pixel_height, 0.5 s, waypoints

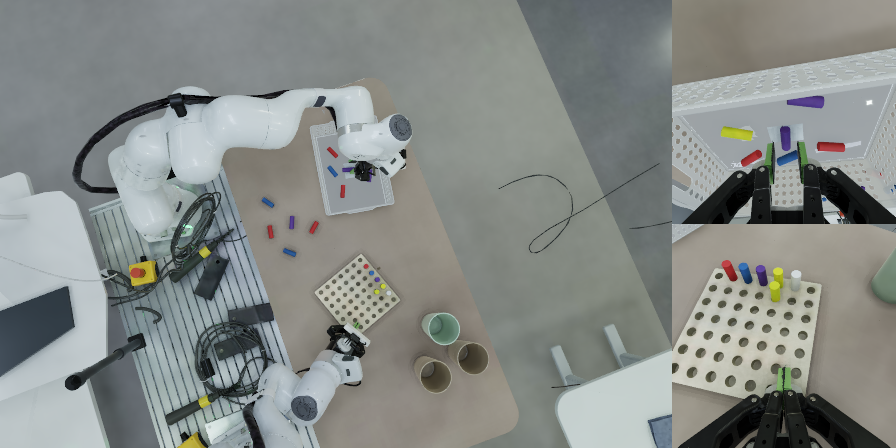R 59 1408 -119, 40 76 51, 79 0 -62, 0. L 59 1391 375, -29 96 -3, 7 -1 -100, 30. Camera 1437, 0 99 14, 100 0 0

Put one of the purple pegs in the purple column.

R355327027499500500500 L354167040500500500499
